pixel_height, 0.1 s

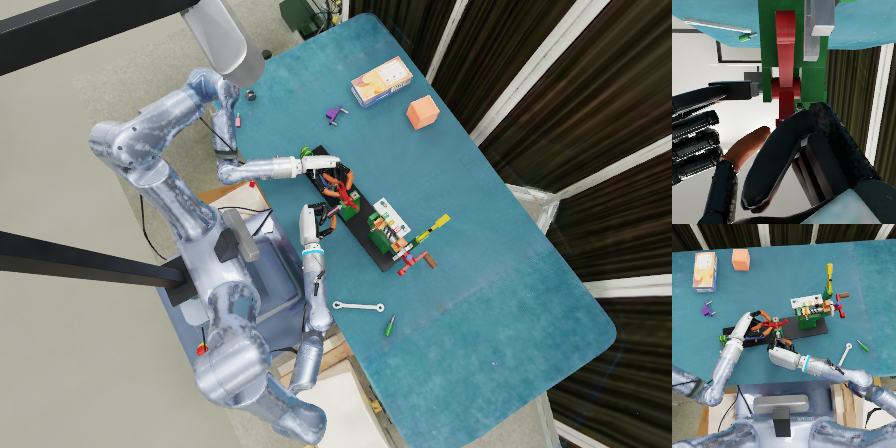R -12 930 257, 48 80 36, -61 1 79, 17, tips -34 96 110, -58 113 138, -43 77 79, -57 76 66, -73 78 56. L 18 892 311, 60 7 -80, 80 0 60, 26, tips 13 94 119, 35 123 141, 30 83 80, 44 81 69, 59 84 56. Camera 1051, 0 97 24, 100 0 0

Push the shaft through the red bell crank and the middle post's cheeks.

R334213120500501500483t500500500i500500500 L343191159500500500506t500500499i500499500
